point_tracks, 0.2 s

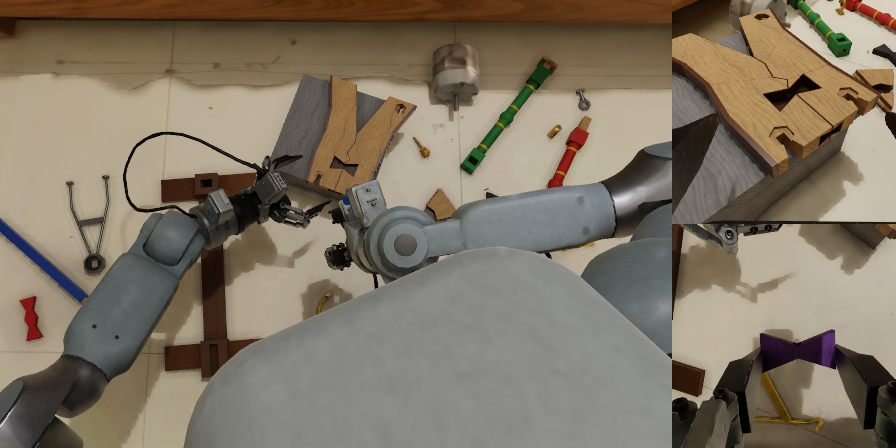R 14 49 1019, -23 9 97, 92 -31 25, 47. L -35 -84 1090, 77 -38 51, 53 82 -19, 100. Camera 1203, 0 -22 -98
0: (363.3, 249.1, 0.902)
1: (326.3, 258.7, 1.010)
2: (361.7, 246.3, 1.027)
10: (262.7, 202.1, 1.029)
11: (334.2, 205.2, 1.079)
12: (299.8, 152.4, 1.101)

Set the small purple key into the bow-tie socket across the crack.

0: (364.3, 235.4, 0.909)
1: (342.1, 240.0, 1.024)
2: (353.9, 237.4, 1.028)
10: (264.5, 213.6, 1.050)
11: (335.3, 214.0, 1.097)
12: (300.0, 162.8, 1.121)
